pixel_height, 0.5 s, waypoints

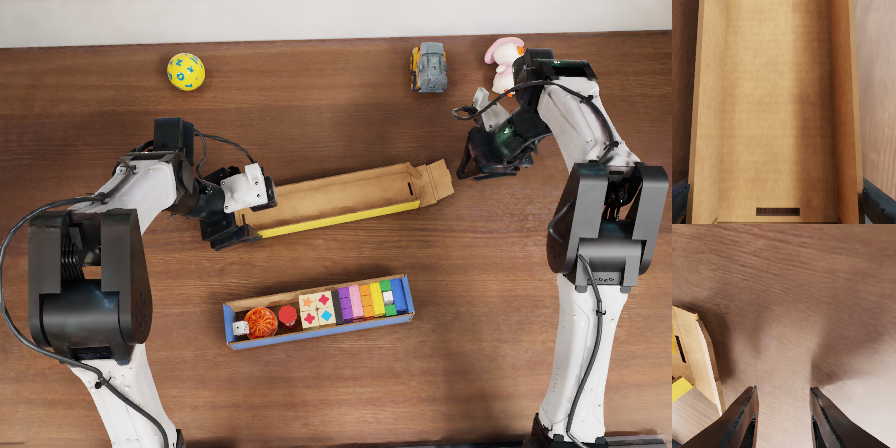R 226 872 435, -41 91 -8, 89 42 18, 30. L -139 882 360, 54 83 12, 20 1 -98, 73. Camera 896, 0 93 37, 100 0 0

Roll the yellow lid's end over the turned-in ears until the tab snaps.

R454175032495499528501 L253217012500501499496
